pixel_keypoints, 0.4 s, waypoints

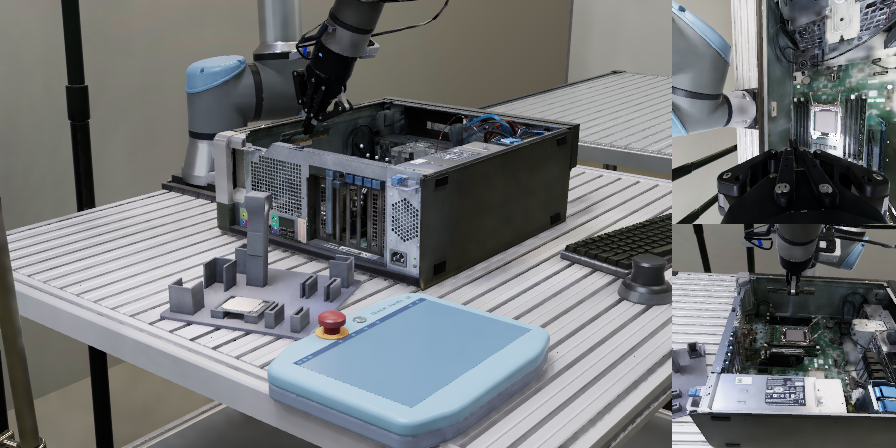R -47 -166 1627, -33 77 54, 68 59 -44, 3. Camera 496, 0 -95 -30

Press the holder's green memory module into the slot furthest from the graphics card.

R494319512465396513471406515
